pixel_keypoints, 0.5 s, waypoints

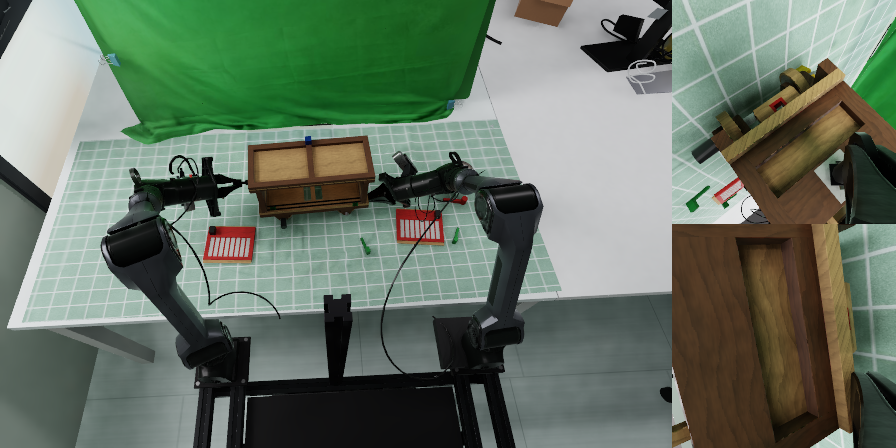R 100 -76 1053, -81 18 56, 57 46 68, 0. L -259 -104 991, 65 -19 74, -9 -98 -18, 6. Camera 951, 1 -48 -88

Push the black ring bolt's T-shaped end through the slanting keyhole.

R575443500533456499537462499 L361464508402437498402446502
